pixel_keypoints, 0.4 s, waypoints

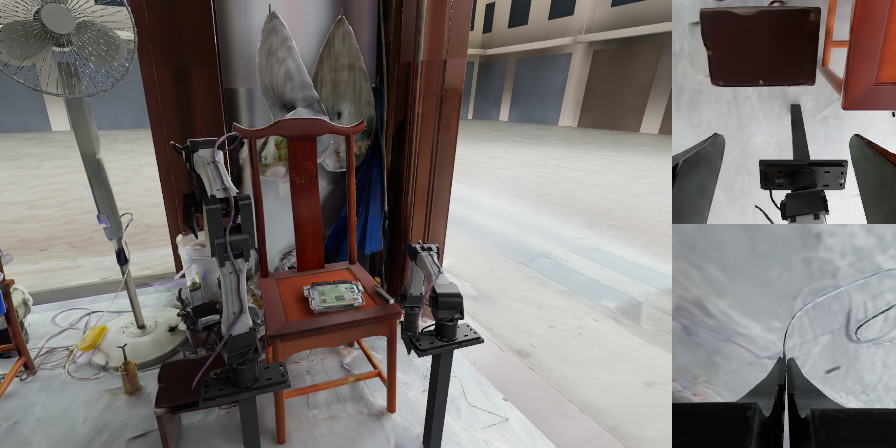R 303 525 1508, 3 89 46, 99 5 -15, 1. L -343 20 1015, -13 69 71, 95 -11 28, 87. Camera 1094, 0 -94 -34

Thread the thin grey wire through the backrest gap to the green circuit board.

R572621511566647523568648524 L373463500
